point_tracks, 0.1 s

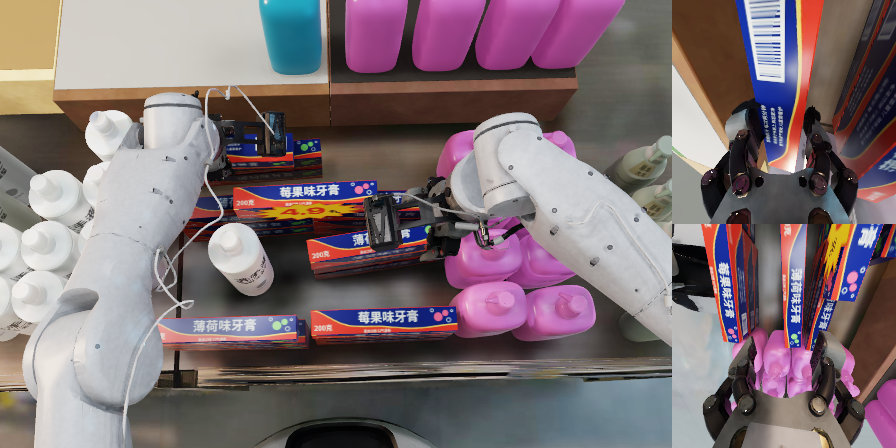R 123 10 922, -31 31 90, -14 -95 28, 79. L -185 -123 1079, 12 -3 99, 4 100 2, 53. Camera 1127, 0 -26 -97
0: (461.0, 202.9, 0.814)
1: (426.9, 263.6, 0.908)
2: (415.1, 198.9, 0.936)
10: (203.9, 145.2, 0.960)
11: (228.1, 173.4, 1.080)
12: (226.2, 130.2, 1.078)

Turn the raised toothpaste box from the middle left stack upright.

0: (479.4, 211.1, 0.792)
1: (432.9, 270.1, 0.884)
2: (423.6, 201.8, 0.909)
10: (201.6, 140.8, 0.943)
11: (226.1, 163.4, 1.062)
12: (224.8, 132.5, 1.061)
